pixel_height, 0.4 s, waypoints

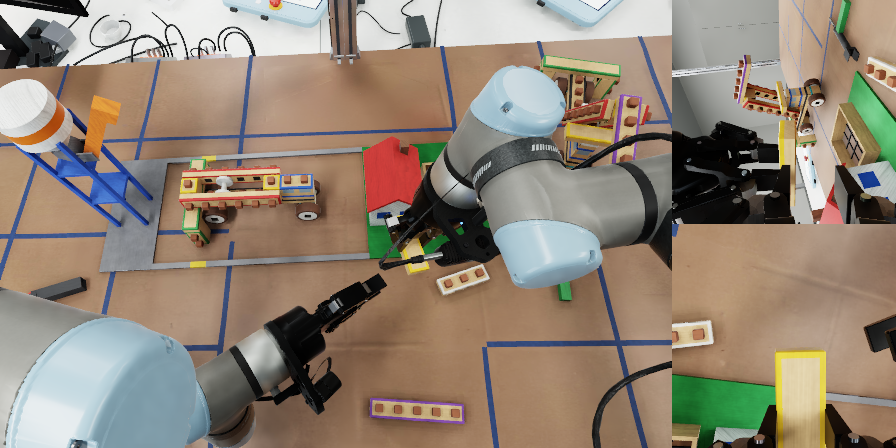R 83 632 250, -23 97 -5, -94 -24 -25, 31. L 26 644 182, 80 20 56, -22 97 -3, 32. Camera 828, -5 91 41, 100 5 0

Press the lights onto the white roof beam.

R465252091504494479469 L375287186500500500499
